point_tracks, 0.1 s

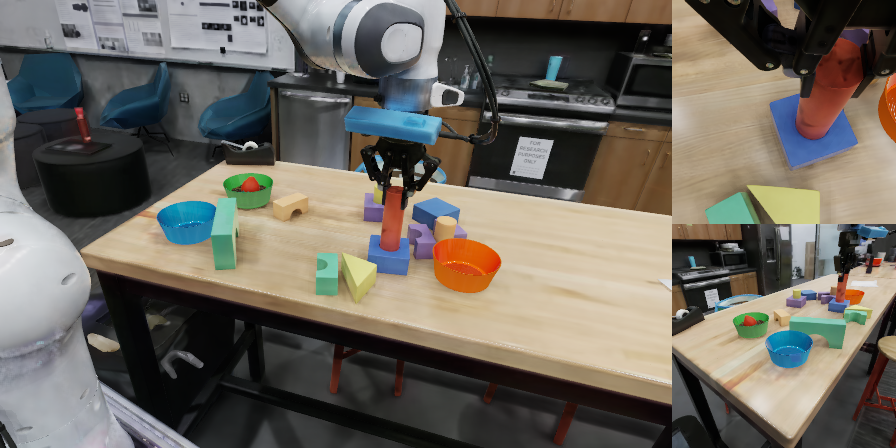R 105 -43 724, -2 87 49, 89 25 -39, 31. Camera 446, 3 -87 -49
0: (402.1, 134.2, 0.665)
1: (381.7, 196.9, 0.734)
2: (408.8, 203.4, 0.714)

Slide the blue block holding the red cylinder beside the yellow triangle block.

0: (403.2, 134.2, 0.667)
1: (390.5, 199.0, 0.729)
2: (401.1, 201.5, 0.721)
